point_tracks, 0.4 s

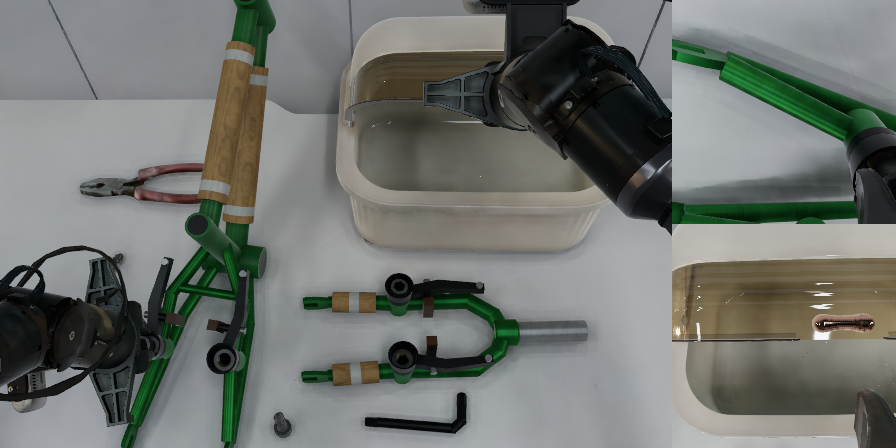R 162 -120 699, 7 -13 99, 100 2 -7, 12. L -215 131 809, 11 23 97, -19 -95 25, 20. Camera 852, -5 -54 -84
0: (533.9, 90.2, 0.581)
1: (491.7, 95.9, 0.700)
2: (526.0, 96.0, 0.698)
10: (90.3, 335.2, 0.693)
11: (135.9, 326.2, 0.814)
12: (140.4, 362.8, 0.804)

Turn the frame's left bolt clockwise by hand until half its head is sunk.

0: (533.8, 90.1, 0.581)
1: (491.6, 96.0, 0.701)
2: (526.1, 96.1, 0.698)
10: (91.5, 335.6, 0.693)
11: (145.8, 328.7, 0.812)
12: (130.9, 361.2, 0.806)
